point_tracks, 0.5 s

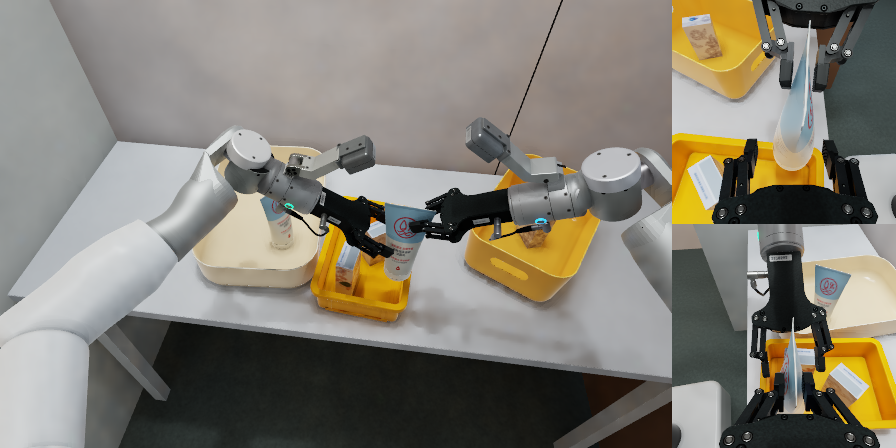R 126 -5 666, -85 16 50, 23 -75 63, 17. L 85 19 713, 85 42 32, -13 75 -65, 60. Camera 762, 0 -64 -76
0: (497.9, 206.7, 0.606)
1: (416.1, 229.9, 0.655)
2: (418.7, 212.2, 0.678)
10: (324.8, 203.9, 0.675)
11: (385.7, 254.5, 0.688)
12: (388.2, 217.3, 0.739)

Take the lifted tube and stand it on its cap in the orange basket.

0: (553.1, 198.5, 0.574)
1: (462.6, 216.1, 0.632)
2: (465.7, 201.6, 0.651)
10: (311.3, 220.2, 0.660)
11: (378.2, 259.6, 0.690)
12: (369.5, 222.7, 0.743)
